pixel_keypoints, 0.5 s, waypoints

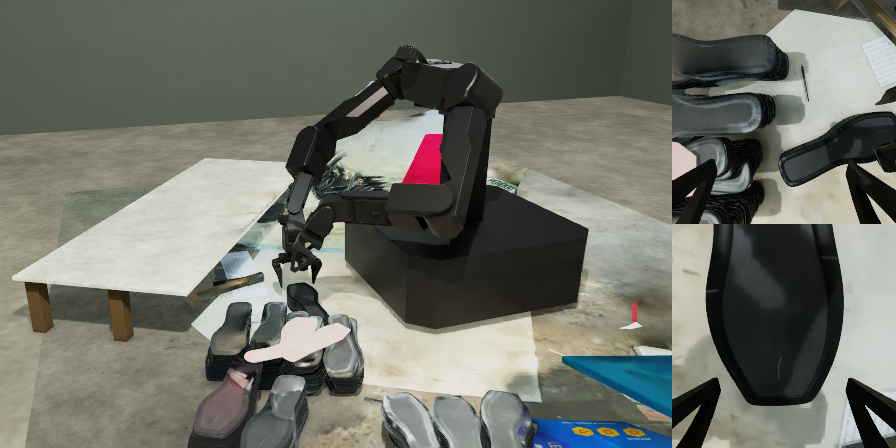R -120 180 1921, 2 96 29, -96 10 -27, 98. L -104 98 1673, -50 80 34, 8 -34 94, 99. Camera 891, 0 -94 -34

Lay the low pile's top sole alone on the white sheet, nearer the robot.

R460536501481586503442594501 L484501500466542502459569498
